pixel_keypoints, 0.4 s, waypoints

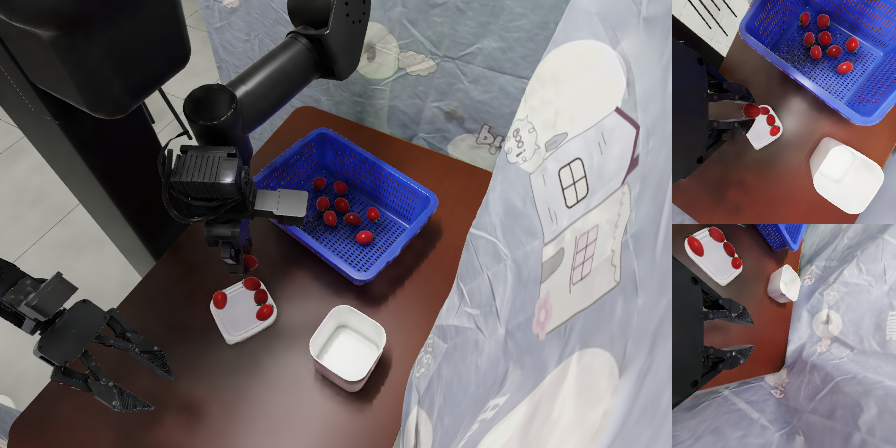R -254 233 592, 68 66 31, -38 68 -62, 40. L -172 68 779, -2 53 85, -6 84 -53, 28. Camera 803, 0 -57 -82

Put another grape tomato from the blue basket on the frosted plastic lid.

R248673500333720498308774503 L383535557394595551396565547
